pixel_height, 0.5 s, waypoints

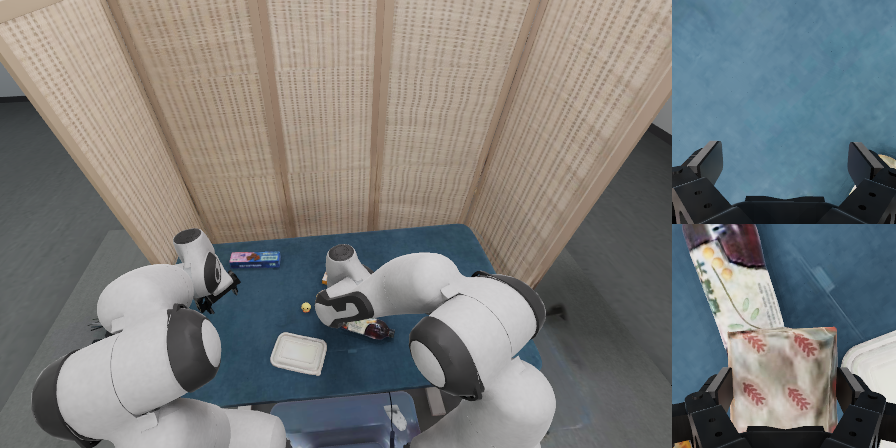R -3 975 530, 0 100 0, -57 0 -82, 69. L -398 916 545, 0 100 0, -66 0 -75, 85. Camera 1103, -2 71 70, 100 3 0

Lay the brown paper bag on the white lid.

R313335120500474500460 L224302187
